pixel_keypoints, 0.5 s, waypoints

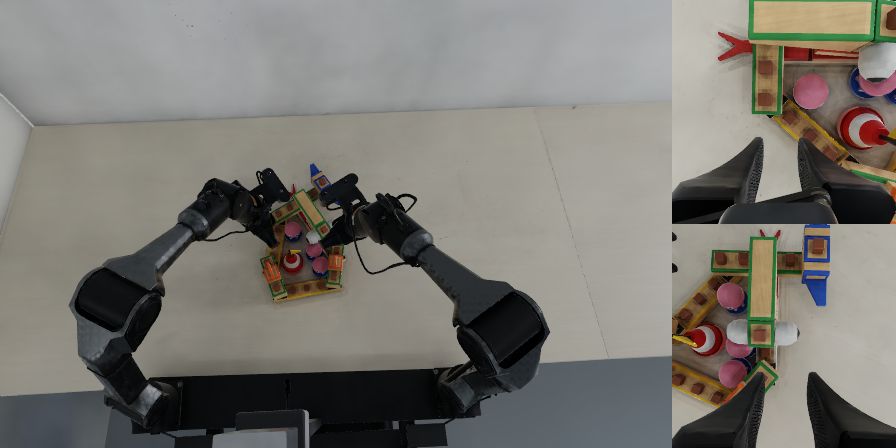R 23 3 929, -23 7 97, 83 -51 23, 32. L -159 -10 986, 16 16 97, 56 80 -22, 26. Camera 1013, 1 -40 -92

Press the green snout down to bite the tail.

R500454528482469528494459522 L390535466421543473409513468
